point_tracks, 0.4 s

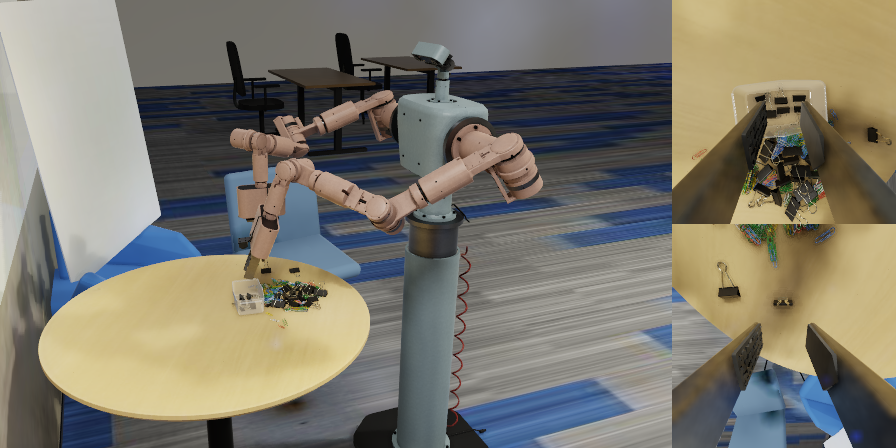R -235 52 2041, 0 93 36, -96 9 -25, 42. L -249 135 1809, -35 85 39, -16 -47 87, 32. Camera 856, 0 -94 -34
0: (261.9, 205.0, 1.997)
1: (272.7, 239.0, 2.048)
2: (253.7, 240.9, 2.033)
10: (262.1, 235.7, 1.762)
11: (248.9, 266.3, 1.831)
12: (249.5, 275.9, 1.786)

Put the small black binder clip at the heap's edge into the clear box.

0: (261.9, 205.0, 1.997)
1: (272.6, 239.1, 2.048)
2: (253.9, 240.9, 2.033)
10: (262.6, 233.1, 1.756)
11: (249.5, 264.1, 1.825)
12: (250.2, 273.5, 1.780)
